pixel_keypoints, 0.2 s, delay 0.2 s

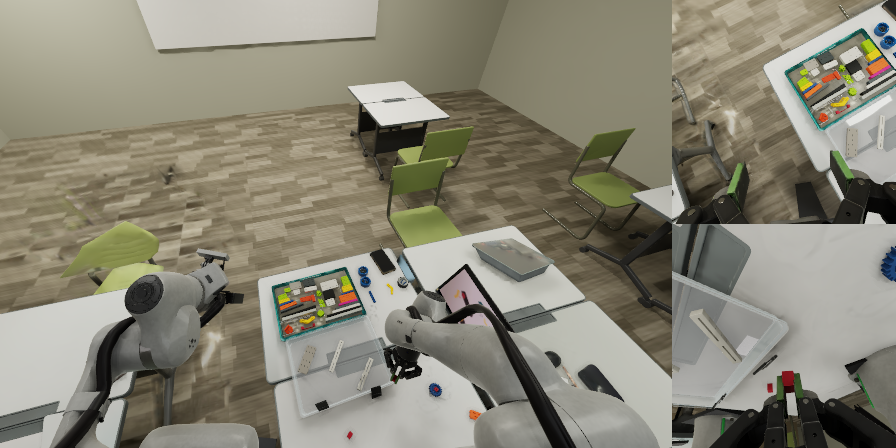R 199 520 945, -26 90 35, 84 39 -37, 12. L -330 216 826, 3 27 96, 100 7 -5, 88. Camera 1137, 1 -70 -71

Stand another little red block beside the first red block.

R588678521569710526574716528
